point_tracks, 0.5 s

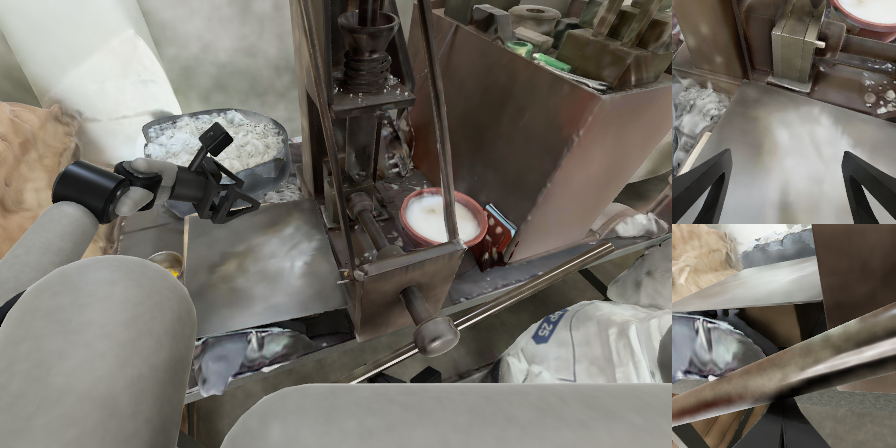R 54 244 547, -59 -54 60, 79 -22 57, 0. L -167 -55 614, 68 8 73, 56 59 -59, 72. Base. Camera 640, -1 -70 -72
0: (422.9, 439.1, 0.475)
1: (364.0, 374.6, 0.542)
2: (372.9, 368.8, 0.553)
10: (179.0, 183.4, 0.527)
11: (255.8, 208.2, 0.587)
12: (236.2, 181.5, 0.641)
base: (0.000, 0.000, 0.000)

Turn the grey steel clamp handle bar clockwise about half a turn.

0: (438.5, 452.8, 0.468)
1: (376.6, 386.1, 0.535)
2: (385.4, 379.8, 0.546)
10: (179.1, 183.5, 0.527)
11: (255.9, 208.3, 0.587)
12: (236.1, 181.4, 0.641)
